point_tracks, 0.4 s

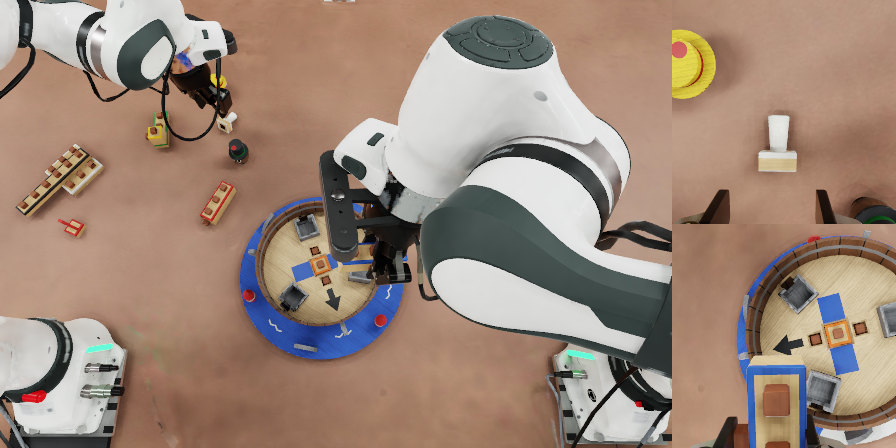R 51 50 560, -17 49 86, -14 -87 47, 43. L -280 -263 890, 4 28 96, 88 45 -17, 55. Camera 849, 0 -32 -95
0: (397.2, 216.4, 0.458)
1: (376.1, 279.6, 0.545)
2: (368.1, 239.3, 0.575)
10: (191.9, 74.1, 0.775)
11: (226.6, 115.0, 0.883)
12: (199.3, 101.9, 0.896)

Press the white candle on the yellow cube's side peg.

0: (330.1, 254.8, 0.523)
1: (332.9, 282.1, 0.631)
2: (328.2, 268.7, 0.639)
10: (200.0, 83.4, 0.804)
11: (232.0, 121.7, 0.913)
12: (205.4, 108.1, 0.925)
